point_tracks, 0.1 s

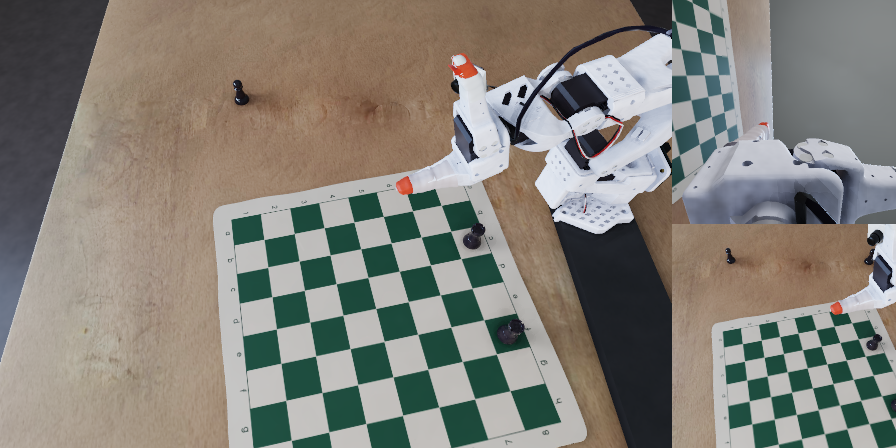R 57 -43 385, -91 40 11, -31 -47 -83, 115. Camera 493, -3 -48 -88
0: (533.5, 114.9, 0.372)
1: (413.9, 212.2, 0.441)
2: (384.7, 123.5, 0.329)

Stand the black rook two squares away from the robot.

0: (528.5, 126.2, 0.379)
1: (432.9, 230.5, 0.461)
2: (373.3, 155.7, 0.364)
